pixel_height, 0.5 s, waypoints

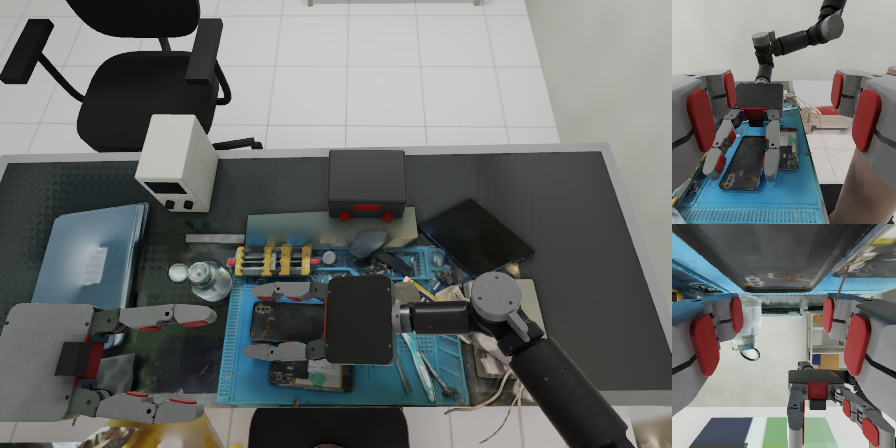R -167 701 98, -95 32 3, -4 -3 -100, 91. L -199 528 20, 100 6 0, 0 3 -100, 106. Base. Camera 732, -2 92 39, 100 2 0

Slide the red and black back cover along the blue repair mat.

R259320021501501501501 L200361204500500500499 B500500500
